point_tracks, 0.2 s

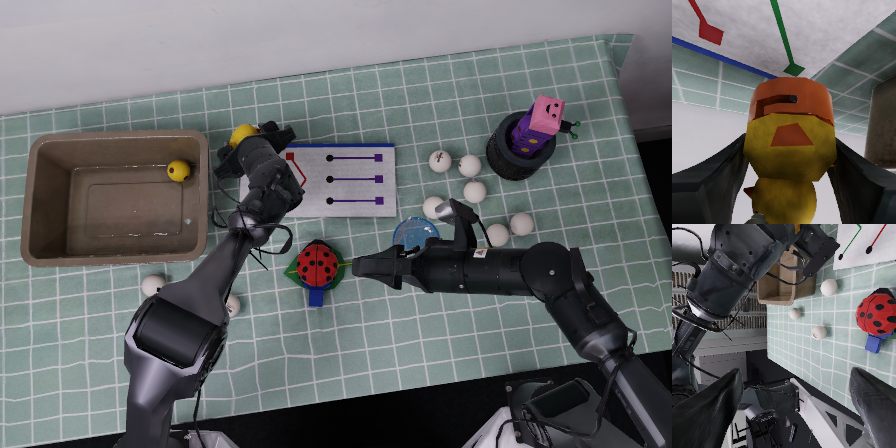R 55 58 762, -87 3 50, 50 11 86, 77. L -155 -144 978, -33 -42 84, -86 50 -9, 58. Camera 1002, 0 -23 -97
0: (464.2, 268.3, 0.702)
1: (360.3, 265.3, 0.720)
2: (392.0, 268.7, 0.804)
10: (261.6, 163.5, 0.876)
11: (226.3, 151.5, 0.974)
12: (265.9, 129.5, 0.981)

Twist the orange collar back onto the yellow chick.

0: (464.2, 268.3, 0.702)
1: (360.3, 265.2, 0.720)
2: (391.8, 268.6, 0.804)
10: (261.1, 162.4, 0.875)
11: (229.0, 148.7, 0.974)
12: (263.2, 129.4, 0.979)
